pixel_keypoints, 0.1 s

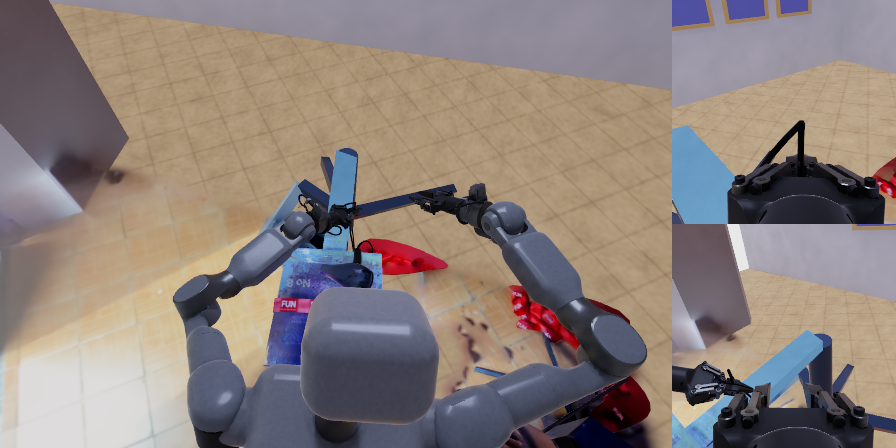R 249 -88 1229, -57 -26 78, 79 -41 45, 40. L 85 -50 1387, 70 -25 67, 63 65 -42, 5. Camera 1193, 0 -56 -83

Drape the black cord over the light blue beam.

R610470500572464498587451502 L493490503518480505516475501
